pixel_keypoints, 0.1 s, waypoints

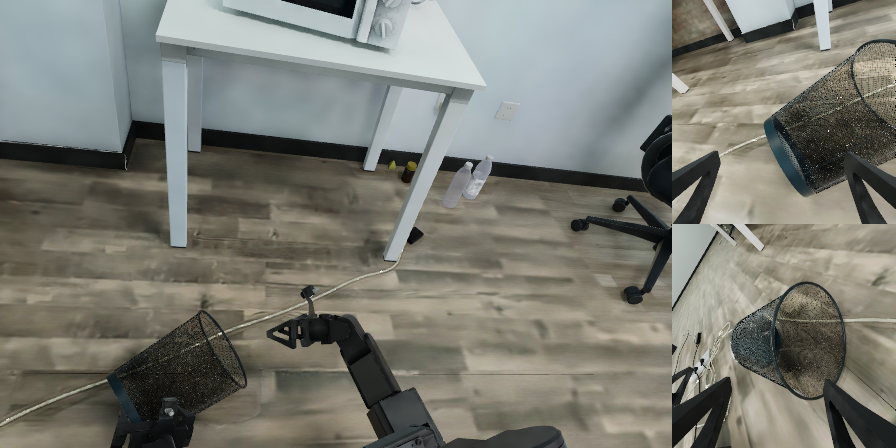R -143 261 1150, -97 10 23, 24 6 97, 71. L -378 379 955, -49 -40 78, 80 14 58, 99. Camera 1293, 21 -68 -70

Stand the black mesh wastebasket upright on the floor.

R475656513422665509433660503 L326847500
